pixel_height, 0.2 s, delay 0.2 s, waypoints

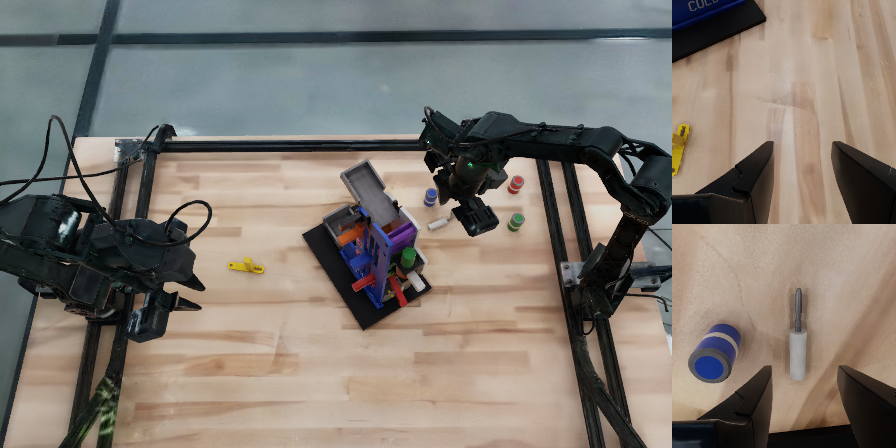R 214 977 495, -11 99 -5, 40 0 -92, 34. L -228 817 263, 57 81 -13, -2 -14 -99, 30. Camera 1041, -1 90 43, 100 1 0

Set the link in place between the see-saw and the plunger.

R447214041500500500501 L195297223500500500499
